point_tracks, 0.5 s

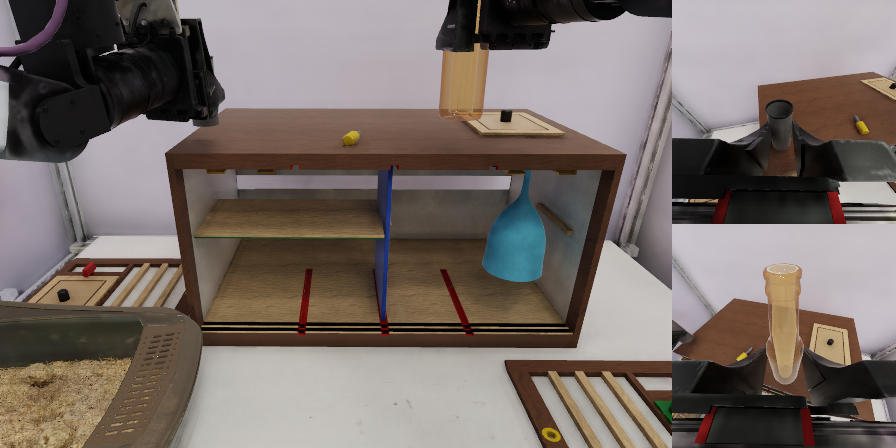R 150 -216 523, -28 -35 89, 96 -12 26, 52. L -163 -164 555, 23 -49 84, 97 11 -20, 33. Camera 425, 0 -92 -40
0: (538.8, 32.4, 0.415)
1: (438.7, 35.2, 0.513)
2: (494.8, 34.2, 0.532)
10: (144.0, 116.9, 0.453)
11: (221.7, 89.3, 0.549)
12: (181.9, 87.2, 0.560)

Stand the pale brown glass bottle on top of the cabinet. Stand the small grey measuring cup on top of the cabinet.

0: (509.9, 29.6, 0.454)
1: (430.8, 29.2, 0.553)
2: (467.1, 28.9, 0.566)
10: (177.1, 100.4, 0.508)
11: (235.9, 74.7, 0.604)
12: (211.3, 73.4, 0.611)
